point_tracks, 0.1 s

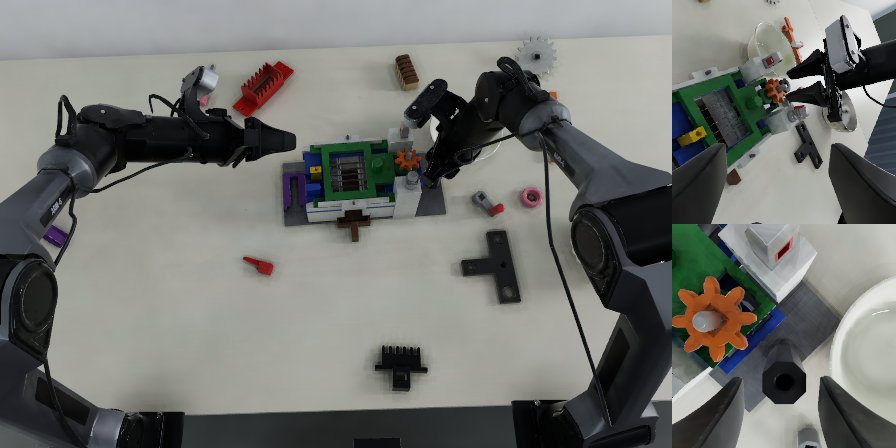R 173 -105 842, -16 24 96, 65 -70 29, 43. L -84 -113 718, 85 -5 52, 52 7 -85, 60. Camera 830, -2 -40 -92
0: (473.1, 128.9, 0.727)
1: (430.7, 172.6, 0.833)
2: (453.7, 146.8, 0.851)
10: (188.9, 139.3, 0.656)
11: (288.3, 140.6, 0.684)
12: (263.7, 144.1, 0.752)

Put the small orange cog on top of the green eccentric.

0: (474.1, 127.2, 0.723)
1: (431.3, 170.5, 0.829)
2: (454.2, 144.9, 0.846)
10: (188.9, 139.3, 0.656)
11: (288.2, 140.6, 0.684)
12: (263.7, 144.0, 0.752)
